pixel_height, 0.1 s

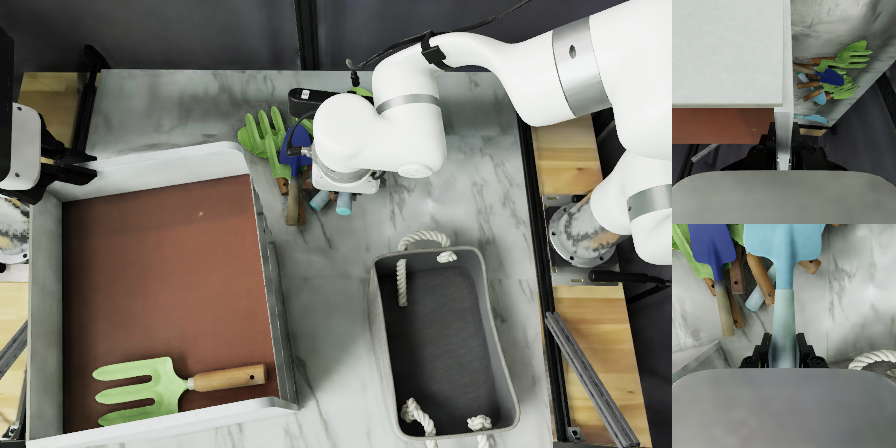R 15 836 364, 1 99 15, 100 0 -9, 22. L -315 612 295, 63 77 11, -17 0 99, 11. Camera 1007, 0 94 34, 100 0 0

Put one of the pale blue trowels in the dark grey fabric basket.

R364222177502493500478 L082169395500500500489
